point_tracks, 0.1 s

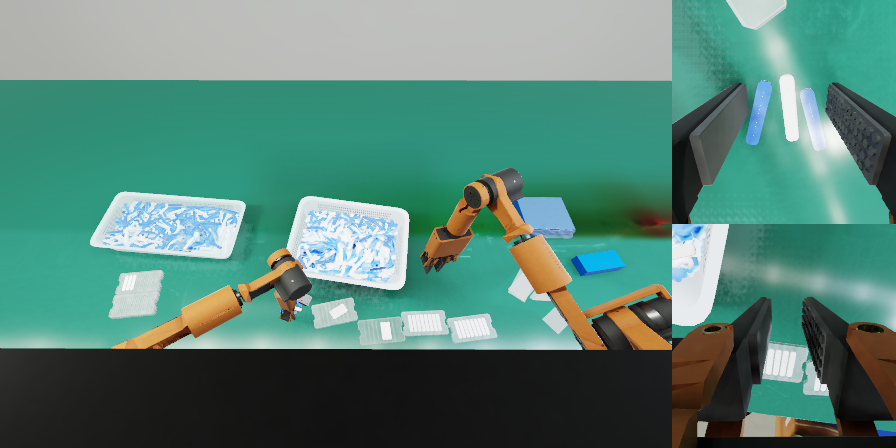R 266 120 882, 0 54 84, 98 -16 10, 21. L -118 248 950, 0 53 85, -36 79 -50, 53. Base. Camera 944, 0 -53 -85
0: (445.0, 246.9, 0.780)
1: (425.4, 268.8, 0.880)
2: (439.6, 266.3, 0.884)
10: (291.4, 293.2, 0.848)
11: (291.1, 318.9, 0.932)
12: (301.3, 296.4, 0.968)
base: (0.000, 0.000, 0.000)

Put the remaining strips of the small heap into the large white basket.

0: (445.0, 246.9, 0.780)
1: (425.3, 268.9, 0.880)
2: (439.8, 266.2, 0.884)
10: (291.4, 293.1, 0.847)
11: (291.6, 317.5, 0.933)
12: (300.7, 297.4, 0.965)
